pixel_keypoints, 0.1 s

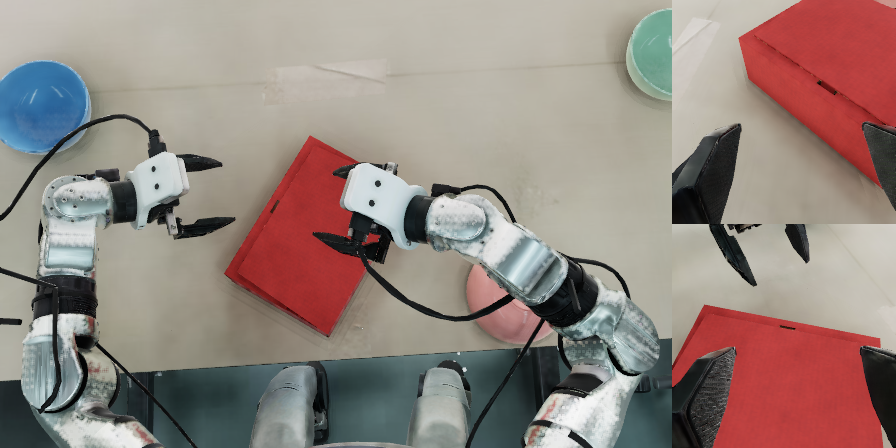R -4 -20 692, -81 -15 56, 31 -93 19, 70. L -142 -38 753, 85 -12 51, 26 94 -21, 69. Camera 826, 0 -22 -98

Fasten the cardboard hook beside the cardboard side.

done
